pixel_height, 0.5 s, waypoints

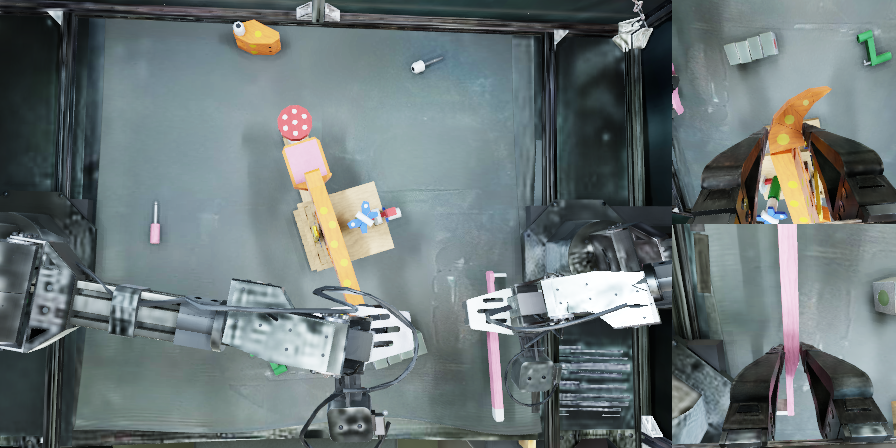R 308 781 -111, 1 97 -25, -100 0 -4, 13. L 67 651 -103, 19 98 -11, -98 17 -11, 33. Camera 846, 6 100 5, 100 -6 0

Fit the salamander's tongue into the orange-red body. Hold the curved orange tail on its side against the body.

R491315064500500499487 L353324191510501472467
